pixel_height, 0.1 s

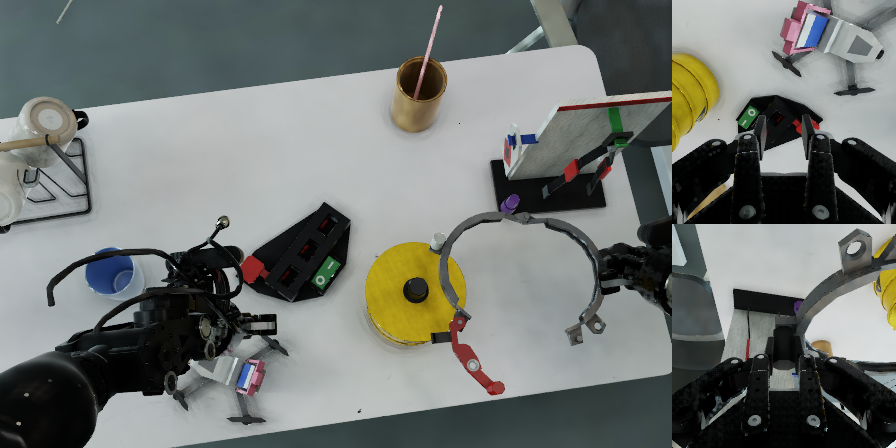R 379 968 228, -14 88 45, -96 -1 -28, 23. L -126 1032 142, 20 97 16, -98 20 0, 35. Camera 1219, 0 96 27, 100 0 0

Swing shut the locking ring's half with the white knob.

R592251251500495500477 L247319188505515500501
